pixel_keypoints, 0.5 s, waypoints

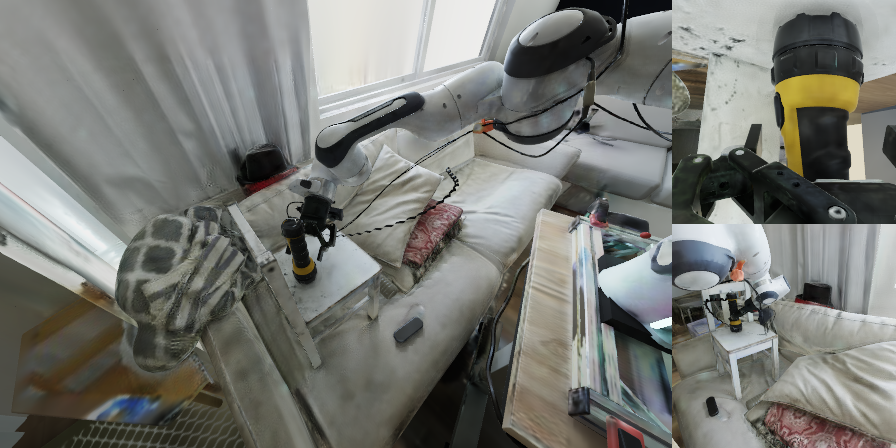R -89 91 567, -22 94 -24, 95 15 -28, 88. Camera 827, -6 -72 -69

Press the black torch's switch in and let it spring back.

R478489499451546497484557500
